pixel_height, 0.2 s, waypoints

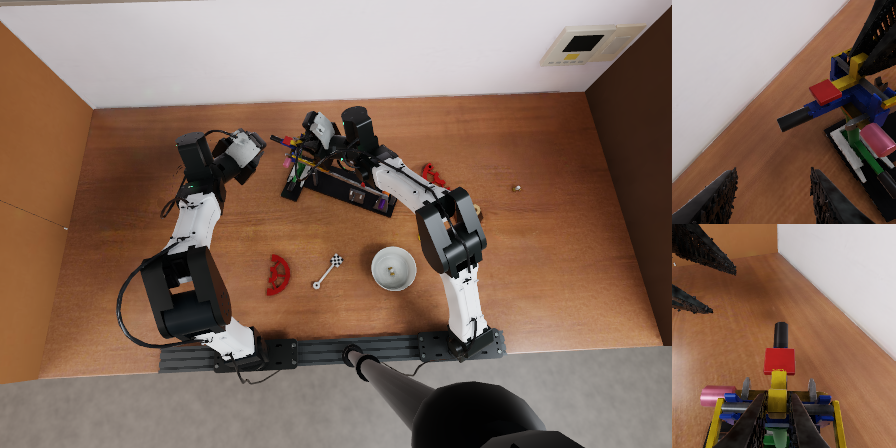R -85 783 474, -87 36 33, 36 1 93, 10. L -200 765 452, 45 47 76, 69 36 -63, 39. Camera 949, 0 95 31, 100 0 0

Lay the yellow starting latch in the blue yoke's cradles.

R302143167499500501516 L254147184500500500501
